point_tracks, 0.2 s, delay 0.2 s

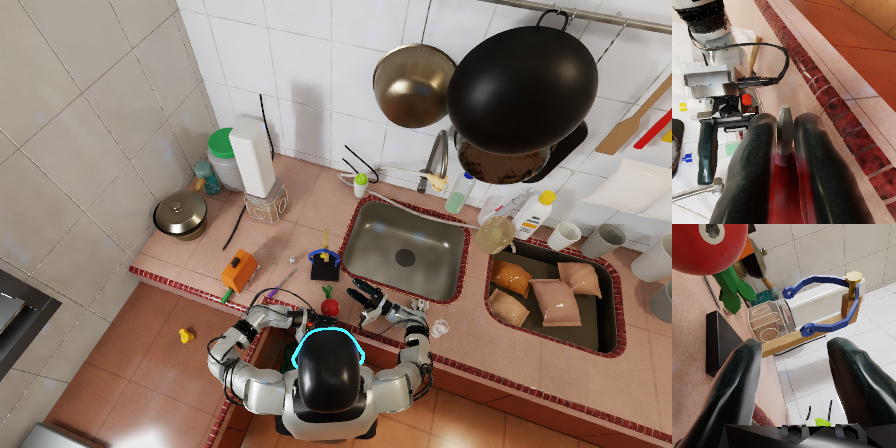R 53 195 1102, -84 -53 12, 32 -66 -68, 41. L -12 296 1062, 90 21 38, -43 57 70, 10. Camera 1131, 2 -54 -84
0: (386.4, 308.1, 1.088)
1: (349.8, 291.9, 1.123)
2: (356.7, 281.4, 1.081)
10: (294.0, 318.8, 1.016)
11: (329.8, 324.9, 1.072)
12: (334.0, 321.2, 1.051)

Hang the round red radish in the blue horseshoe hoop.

0: (393.1, 312.5, 1.078)
1: (354.8, 300.3, 1.116)
2: (358.4, 292.5, 1.067)
10: (298.3, 316.7, 1.024)
11: (335.3, 327.1, 1.062)
12: (337.9, 325.4, 1.046)
